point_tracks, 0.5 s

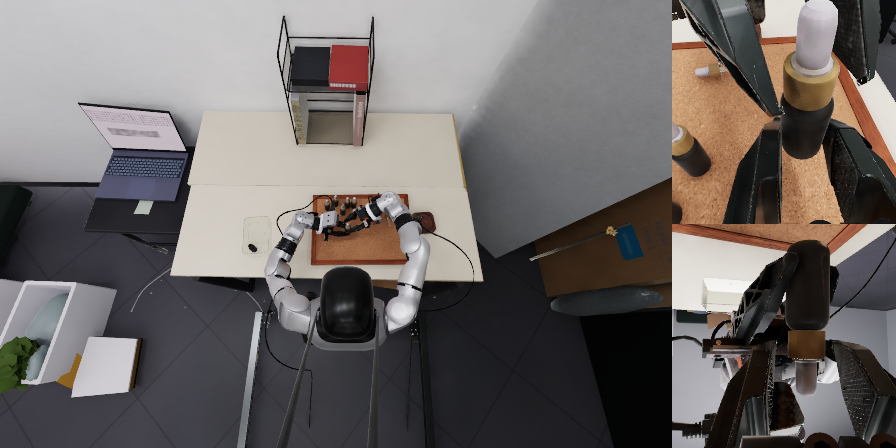R 41 8 953, -78 48 41, 35 87 -35, 33. L 40 24 993, 93 22 30, -10 93 -37, 22. Camera 1045, -1 -36 -93
0: (376.4, 209.1, 0.904)
1: (345.0, 219.8, 0.962)
2: (350.6, 233.1, 0.944)
10: (315.8, 223.5, 0.957)
11: (346.6, 236.0, 0.986)
12: (347.5, 225.4, 1.001)

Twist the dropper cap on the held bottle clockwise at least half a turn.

0: (377.0, 210.7, 0.903)
1: (346.5, 222.9, 0.959)
2: (349.1, 230.2, 0.948)
10: (315.7, 223.7, 0.956)
11: (346.8, 233.2, 0.990)
12: (347.2, 228.1, 0.997)
